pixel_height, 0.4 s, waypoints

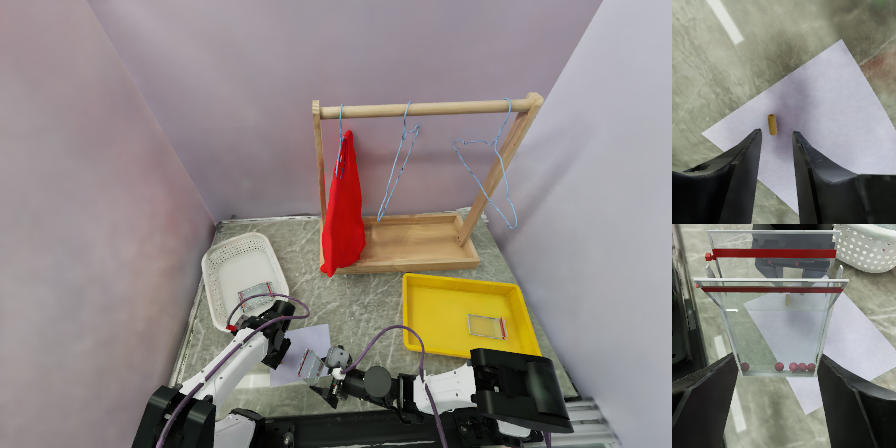R -71 789 177, -93 20 32, 33 0 95, 66. L -201 854 237, -31 94 16, 45 -1 90, 25. Camera 893, -2 75 66, 100 3 0

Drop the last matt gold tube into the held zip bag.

R318374104500499499489 L276359034497496498500
